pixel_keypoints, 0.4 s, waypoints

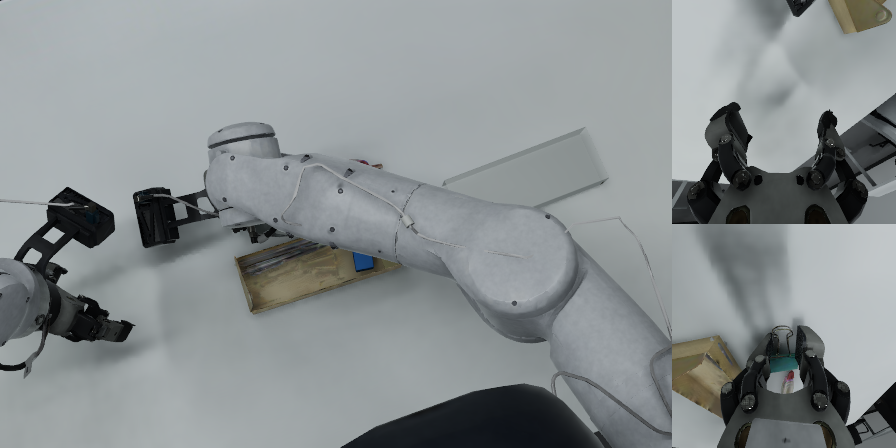R -138 -36 1273, -20 7 98, -22 -98 2, 31. L -285 100 1136, 24 14 96, 86 44 -28, 95. Camera 1259, 0 -20 -98

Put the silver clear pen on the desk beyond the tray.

R403441490397481491390430491 L200620500297664500216594501
